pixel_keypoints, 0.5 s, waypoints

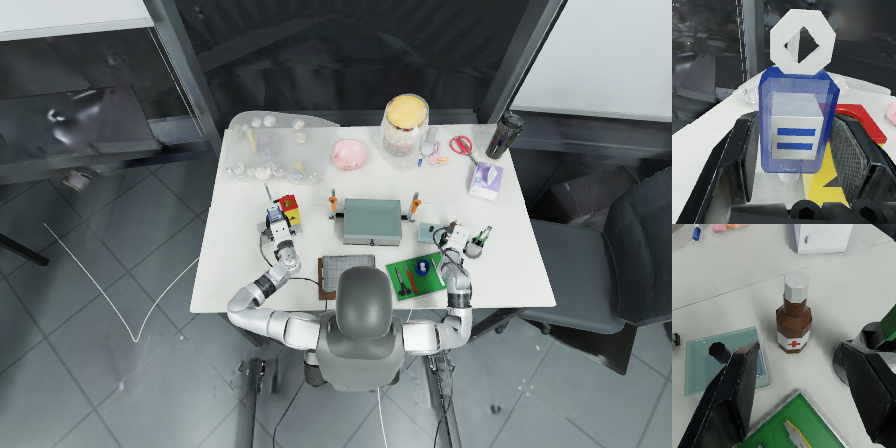R 389 38 1168, 36 -49 79, 91 36 -20, 51. L -191 -26 1120, -36 -81 47, 93 -32 15, 40. Camera 1160, -1 -48 -88

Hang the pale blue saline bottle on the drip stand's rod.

R614548500606511501629524499 L451531500447480497432487499
